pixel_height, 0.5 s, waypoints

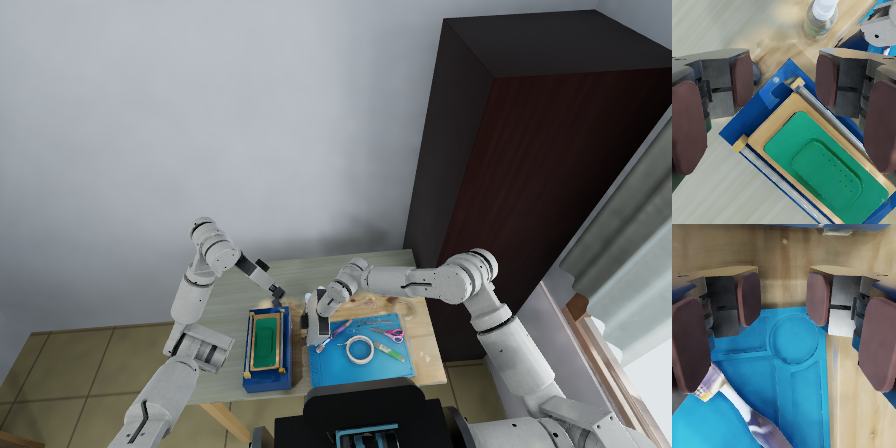R -163 1238 573, -32 93 17, -4 -19 98, 43. L -246 1023 633, 20 96 22, 74 0 -68, 57. Camera 1257, -2 74 68, 100 3 0

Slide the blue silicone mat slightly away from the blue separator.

R305333019499499499499 L275290234500499500501
